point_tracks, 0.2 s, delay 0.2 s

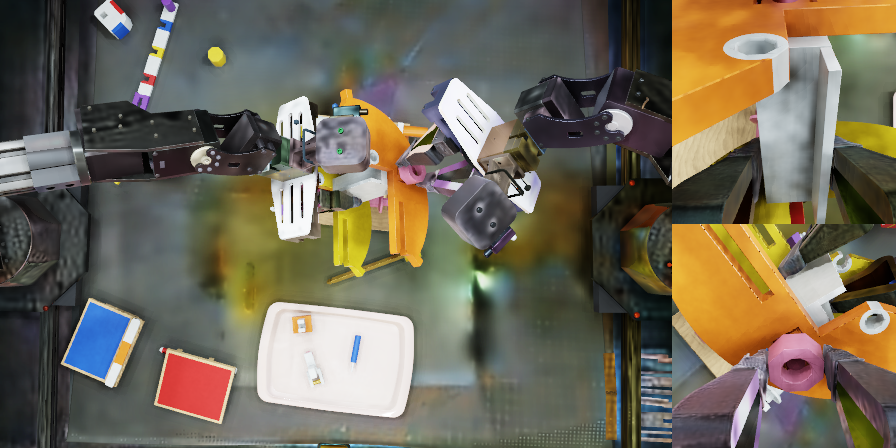R 87 -59 609, -62 17 76, -67 -62 -41, 28. L 19 -44 671, 68 16 71, 1 97 -23, 27. Camera 846, -1 -4 -100
0: (510.8, 138.1, 0.517)
1: (428.9, 184.4, 0.619)
2: (402.1, 155.4, 0.599)
10: (276.2, 163.9, 0.585)
11: (352.5, 206.3, 0.666)
12: (351.7, 168.6, 0.676)

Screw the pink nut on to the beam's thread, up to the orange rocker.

0: (509.0, 137.0, 0.514)
1: (418.6, 177.2, 0.609)
2: (409.1, 162.0, 0.603)
10: (276.3, 164.5, 0.585)
11: (352.3, 196.0, 0.669)
12: (352.0, 180.0, 0.673)
